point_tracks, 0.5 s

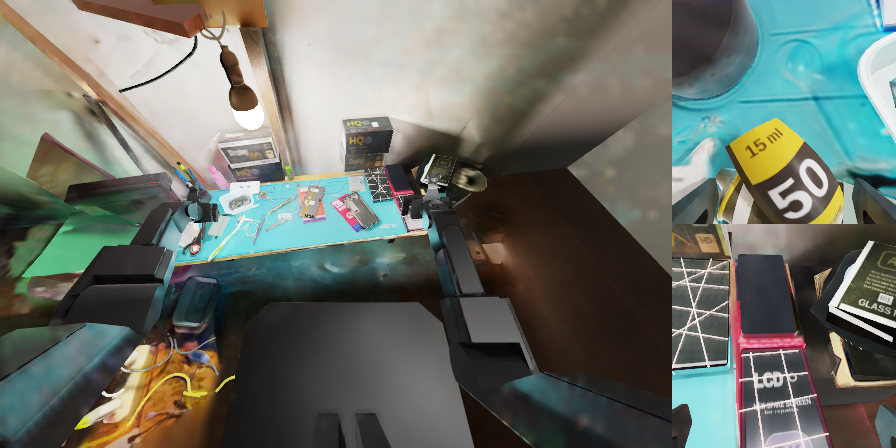R 286 -88 640, 7 -47 88, 99 -6 -11, 99. L -490 -38 718, -16 0 99, 99 -4 16, 73. Base. Camera 634, 0 -50 -87
0: (433.4, 212.9, 0.535)
1: (401.9, 199.3, 0.647)
2: (438.4, 196.8, 0.634)
10: (188.5, 212.1, 0.600)
11: (220.9, 213.7, 0.726)
12: (194.4, 214.5, 0.711)
base: (0.000, 0.000, 0.000)

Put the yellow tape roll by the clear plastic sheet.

10: (190.2, 212.3, 0.602)
11: (225.0, 213.9, 0.729)
12: (193.4, 214.6, 0.712)
base: (0.000, 0.000, 0.001)
